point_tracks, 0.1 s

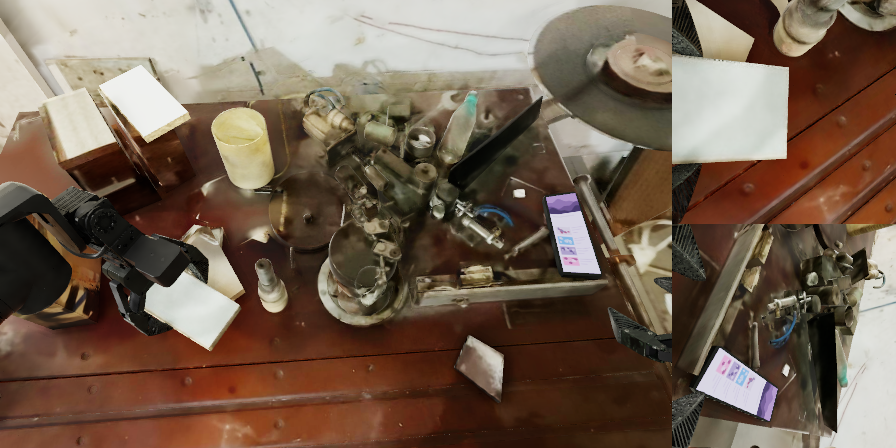R 447 105 656, -37 -33 87, 88 -43 21, 95. L -246 143 712, 29 62 73, -48 75 -45, 86. Camera 743, 0 -51 -86
0: (707.8, 333.5, 0.551)
1: (593.2, 307.9, 0.644)
2: (647.2, 274.3, 0.668)
10: (147.8, 269.9, 0.625)
11: (171.1, 334.9, 0.688)
12: (210.5, 282.6, 0.736)

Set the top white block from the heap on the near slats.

10: (150.2, 313.8, 0.588)
11: (183.0, 366.3, 0.661)
12: (208.4, 331.2, 0.690)
